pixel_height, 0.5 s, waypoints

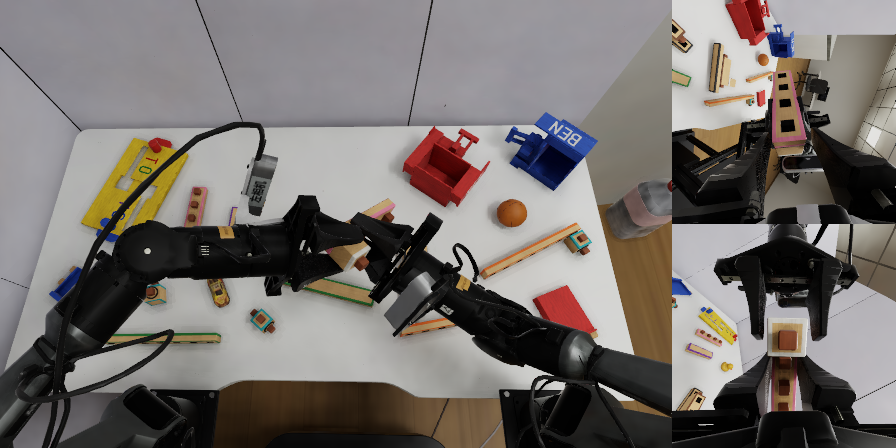R 8 519 215, -82 -16 56, 38 -87 32, 31. L -10 497 183, 88 43 17, 36 -87 33, 54. Camera 854, -3 92 40, 100 4 0

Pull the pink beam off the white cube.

R358230342500500503469 L347250352500501501446
